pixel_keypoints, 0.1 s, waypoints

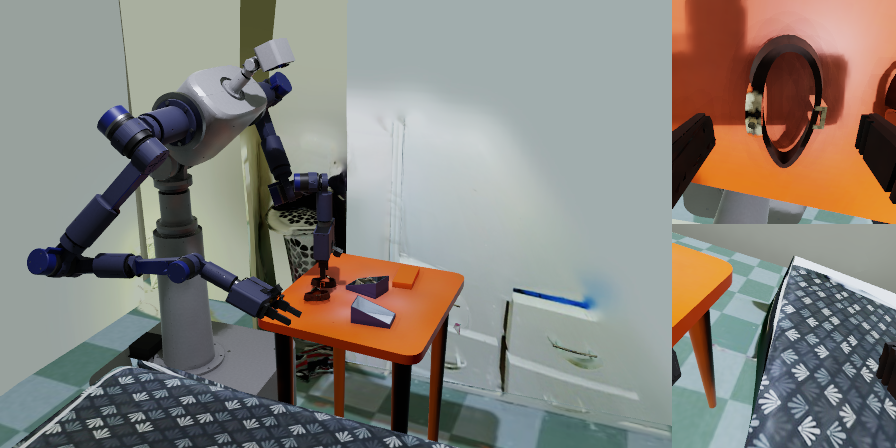R -111 228 1550, 88 45 -17, -22 7 -97, 82. L -36 143 1944, -1 94 33, -12 33 -94, 62. Camera 858, 0 -94 -34

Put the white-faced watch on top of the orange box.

R414603499461631499449645498 L488524503487585503490569503
